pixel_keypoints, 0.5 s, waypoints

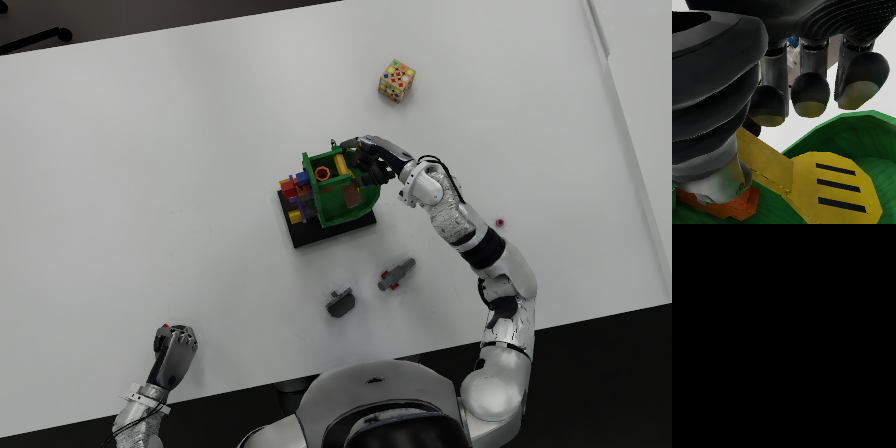R 11 -86 718, -79 39 47, 32 92 -22, 26, tips -8 -80 132, -9 -118 132, 2 -77 89, 16 -82 84, 33 -86 75. L -305 199 790, -53 -40 75, 74 -65 17, 16, tips -4 81 132, -6 110 131, 3 80 84, 18 83 80, 32 84 73. Camera 864, 0 -24 -97

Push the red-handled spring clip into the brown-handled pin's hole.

R572370500504401501514442499t500500500i500500500r500500500 L350727489340655492332665496t500500500r500500500
